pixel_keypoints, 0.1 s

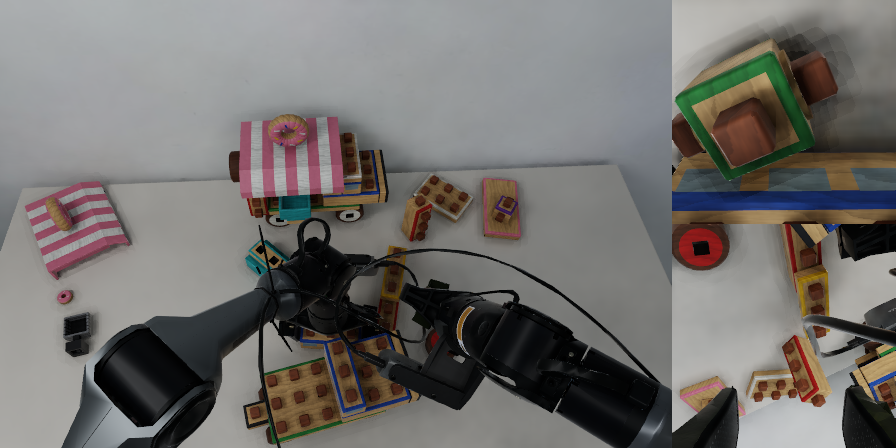R 134 105 625, -7 1 100, -91 -42 -6, 44. L -9 175 813, 3 55 84, 100 3 -6, 98. Camera 800, 0 -54 -84

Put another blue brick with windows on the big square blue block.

R642655500633643500584610500 L492617505531665506456658504
